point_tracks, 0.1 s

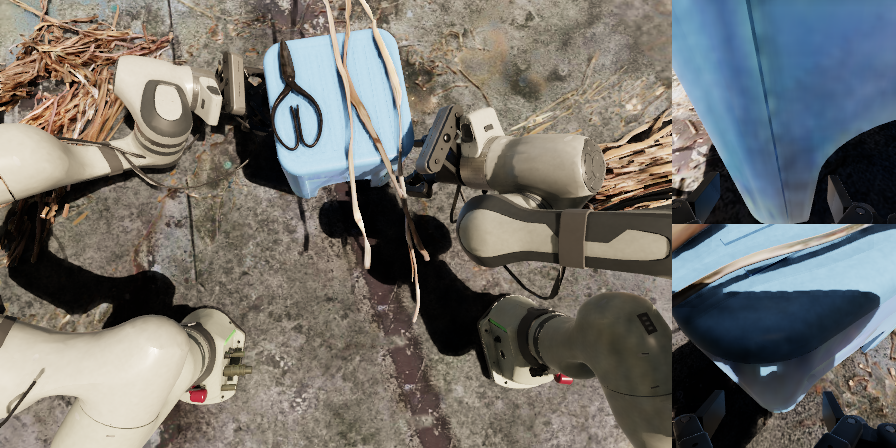R 147 -135 715, -54 -19 82, 43 -90 7, 83. L -132 -294 829, 82 -3 58, 1 100 3, 88. Camera 861, 3 -7 -100
0: (449.6, 163.5, 0.616)
1: (394.1, 182.4, 0.711)
2: (414.0, 140.3, 0.719)
10: (235.9, 97.3, 0.759)
11: (283.8, 128.3, 0.830)
12: (283.0, 84.6, 0.827)

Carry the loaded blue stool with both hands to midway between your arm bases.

0: (447.6, 163.2, 0.617)
1: (393.1, 180.9, 0.712)
2: (411.8, 141.4, 0.719)
10: (237.9, 97.6, 0.762)
11: (285.6, 127.8, 0.834)
12: (284.6, 85.1, 0.830)
